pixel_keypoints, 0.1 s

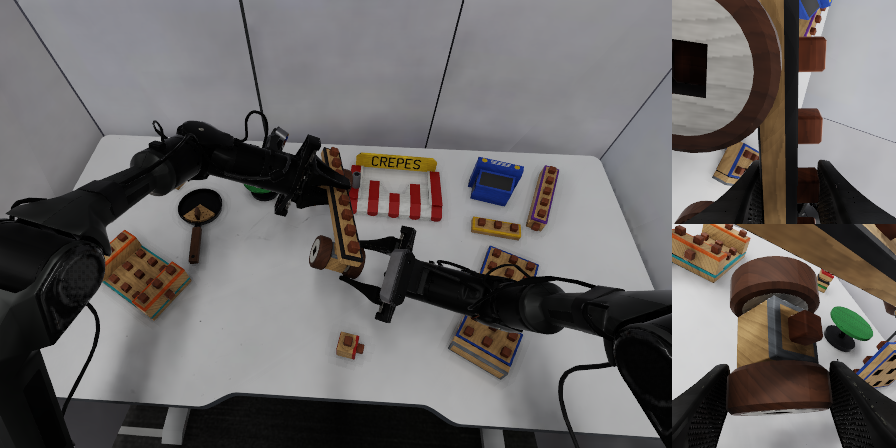R 29 60 633, -86 -20 46, 30 -94 15, 51. L 3 -54 636, 90 22 38, 42 -68 -60, 27. Camera 695, 0 -56 -83

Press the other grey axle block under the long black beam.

R591588478511572473517544462 L429418500504442513499456488
